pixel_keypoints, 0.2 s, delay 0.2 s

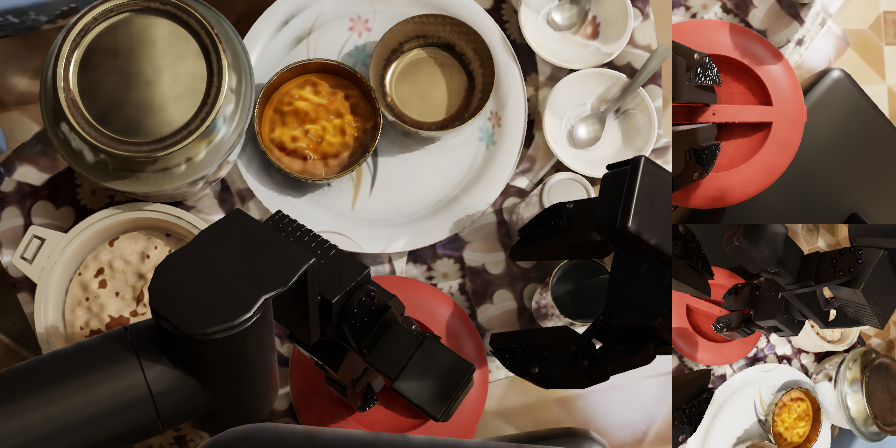R 131 56 762, -66 11 75, 27 -89 37, 64. L 46 135 916, 27 40 87, -60 78 -17, 18. Camera 951, 0 -22 -98

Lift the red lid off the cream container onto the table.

R804594500 L516660502531755500566686503
